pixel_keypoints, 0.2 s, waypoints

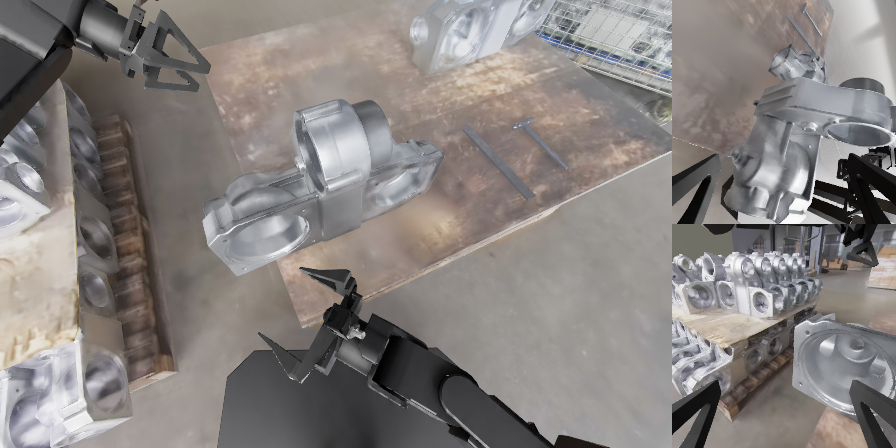R -67 110 413, -88 -40 28, 48 -78 41, 99. L -219 -230 465, 80 25 55, 54 11 -83, 99. Base. Camera 595, 0 -48 -88

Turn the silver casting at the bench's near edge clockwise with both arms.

R531686499427682497476564502 L266210500367260495355295504 B500500500
